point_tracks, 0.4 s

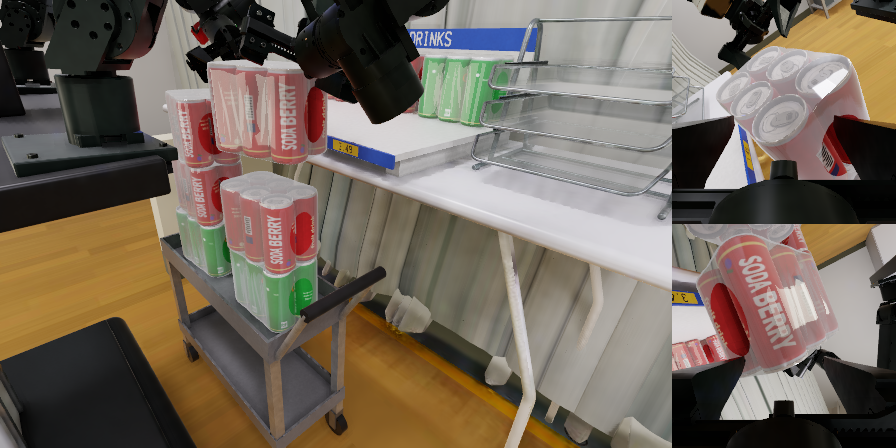R -63 -212 506, -46 -15 87, -85 -19 -48, 86. L -154 -278 620, 49 66 -57, -84 54 -8, 86. Camera 205, 2 -89 -45
0: (329.2, 46.4, 0.401)
1: (323.7, 84.9, 0.531)
2: (253.8, 54.5, 0.480)
10: (223.4, 34.1, 0.689)
11: (218.6, 75.8, 0.616)
12: (271.9, 44.4, 0.625)

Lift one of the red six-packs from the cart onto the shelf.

0: (302.4, 17.5, 0.400)
1: (285.5, 66.6, 0.527)
2: (216.6, 22.5, 0.460)
10: (214.3, 3.2, 0.668)
11: (214.2, 39.8, 0.593)
12: (263.3, -2.1, 0.596)
